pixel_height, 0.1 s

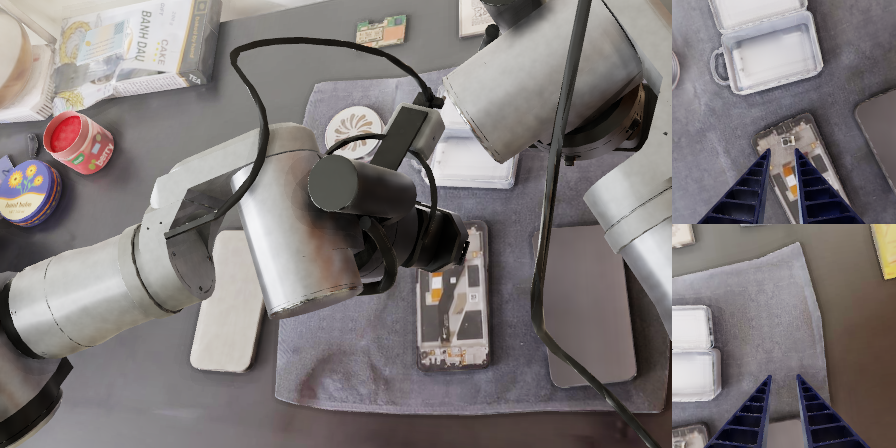R 8 654 330, 7 93 35, 97 1 -22, 27. L -159 669 263, 15 94 32, 89 0 -45, 26. Camera 709, -35 86 37, 93 37 0

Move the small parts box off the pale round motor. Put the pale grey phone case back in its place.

R565143052499499499499 L408239050500495499515
